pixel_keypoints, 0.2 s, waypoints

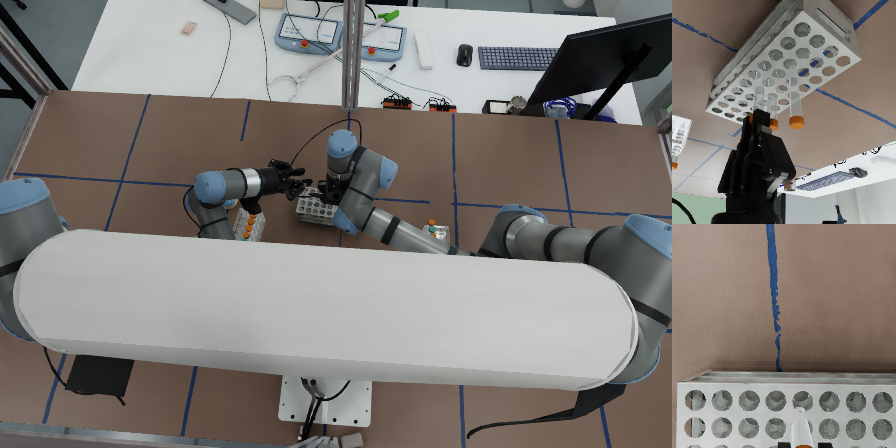R 8 -77 1426, -3 43 90, -99 -15 4, 21. L -93 -136 1296, 72 -16 67, -51 -78 36, 36. Camera 1394, 0 -42 -91

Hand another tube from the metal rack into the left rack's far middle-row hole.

R504430492505461492499460492 L435436500463418501474443499
